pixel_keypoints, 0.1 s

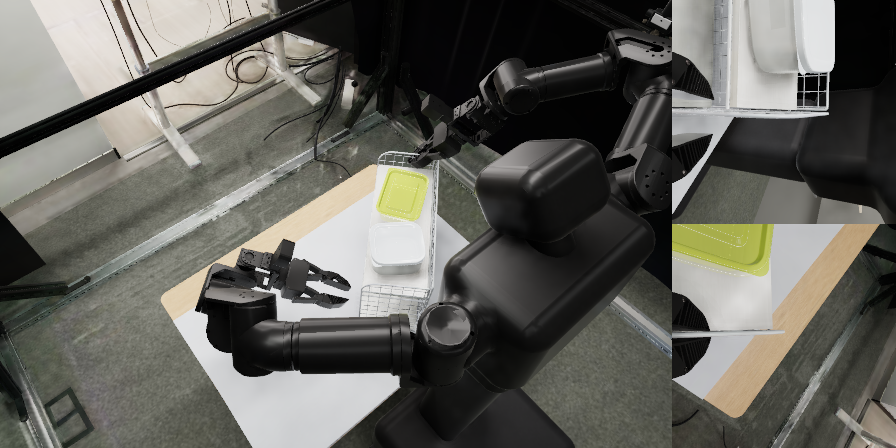R 210 -168 1302, -58 38 72, 16 -82 55, 4. L 18 163 1128, 94 30 18, -16 81 -56, 29. Camera 1208, 0 -56 -83

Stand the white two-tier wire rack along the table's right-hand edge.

R611374501578411503578405499 L460584509506621505510589509
